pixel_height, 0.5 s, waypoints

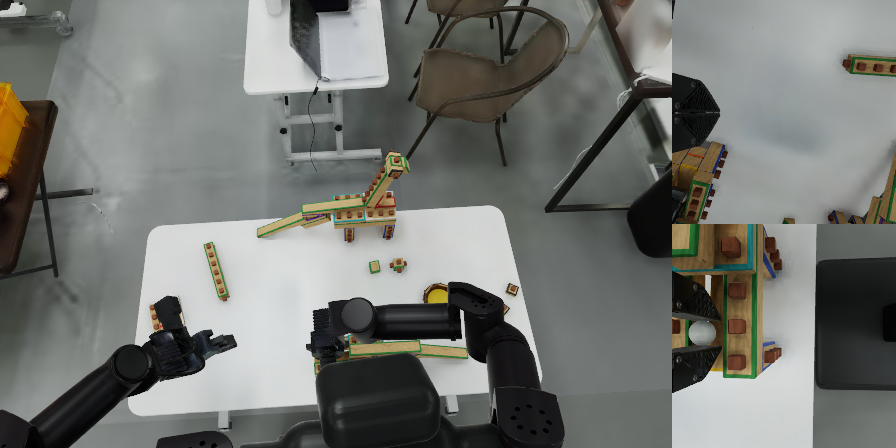R -36 1330 272, 0 100 0, -100 0 -8, 23. L -280 1231 282, 34 89 29, 82 -44 37, 0. Camera 1464, -1 89 45, 100 1 0

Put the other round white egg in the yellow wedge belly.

R329356117500500500494 L231343232500500500500
